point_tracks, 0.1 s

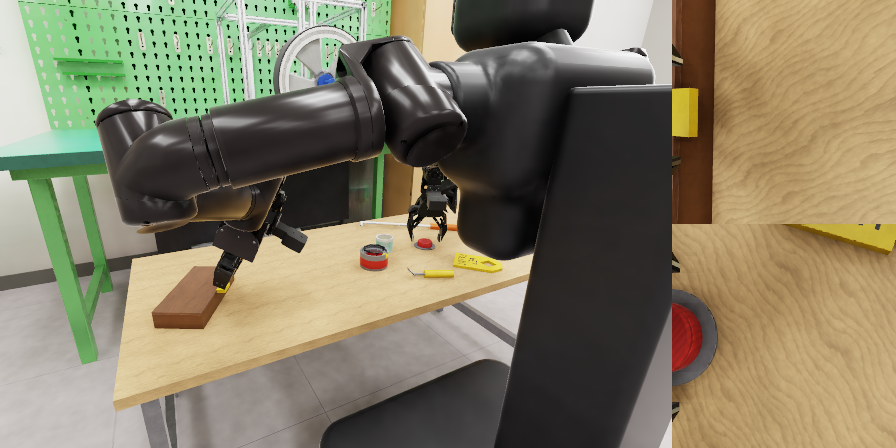R 286 48 1115, 0 94 33, -100 -2 6, 80. L -251 118 791, -42 85 32, -4 33 -94, 56. Camera 120, 0 -94 -33
0: (428.7, 202.8, 1.076)
1: (441.3, 239.3, 1.112)
2: (409.7, 238.6, 1.118)
10: (243.3, 231.4, 0.753)
11: (219.5, 284.3, 0.755)
12: (230.8, 268.3, 0.827)

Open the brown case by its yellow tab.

0: (428.6, 197.5, 1.072)
1: (441.2, 234.3, 1.109)
2: (409.4, 233.5, 1.115)
10: (244.1, 240.7, 0.759)
11: (220.7, 293.1, 0.761)
12: (231.5, 276.9, 0.832)
